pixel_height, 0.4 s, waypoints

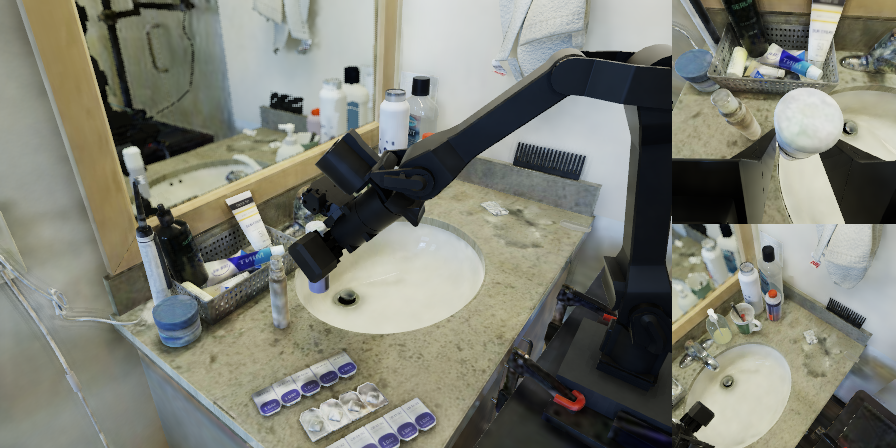R -32 404 597, -55 73 40, 59 0 81, 31. Camera 524, -1 51 86, 100 1 0

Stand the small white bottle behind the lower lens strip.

R295336099501468501489
